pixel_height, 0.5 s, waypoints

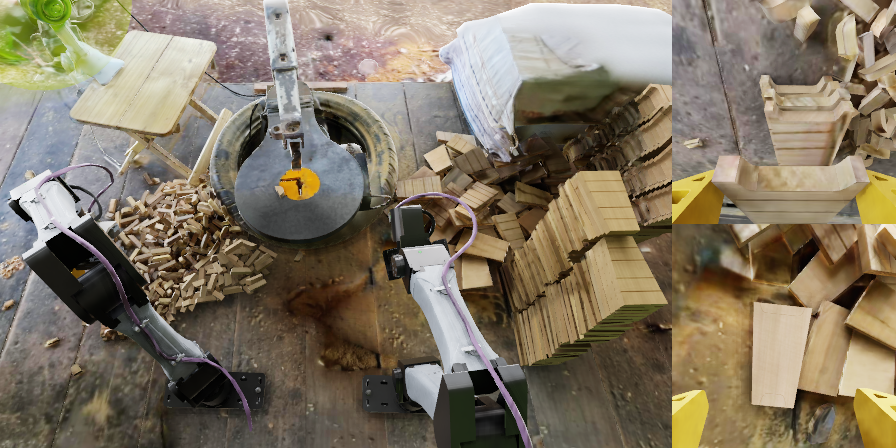R 197 807 380, 29 84 45, 93 -36 8, 79. L -479 822 337, -2 96 -27, 100 4 8, 66. Camera 928, 2 87 50, 100 -2 0

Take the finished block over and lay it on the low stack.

R421271087497512505501 L105287097491500494459
